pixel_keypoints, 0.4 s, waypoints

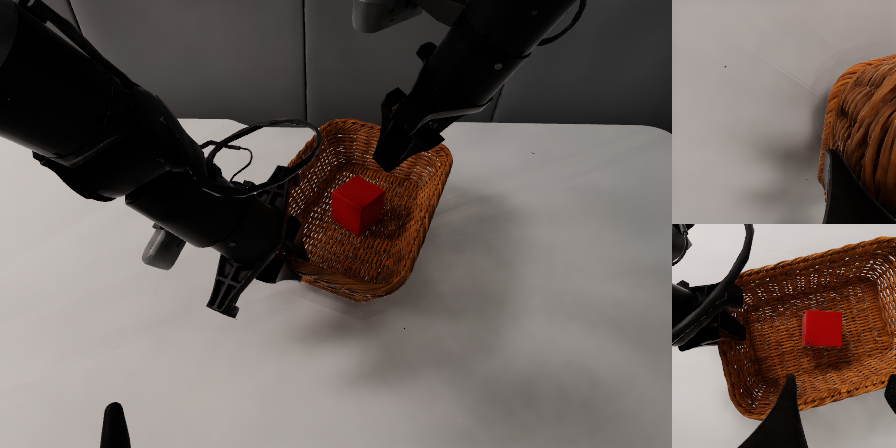R 68 -80 384, -37 47 80, 63 -51 59, 65. L -46 43 426, 39 44 81, 38 -88 29, 15. Camera 398, 5 -72 -69

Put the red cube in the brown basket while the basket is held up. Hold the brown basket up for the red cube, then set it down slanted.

R664213487551406486601351494 L389508538459567524451592533
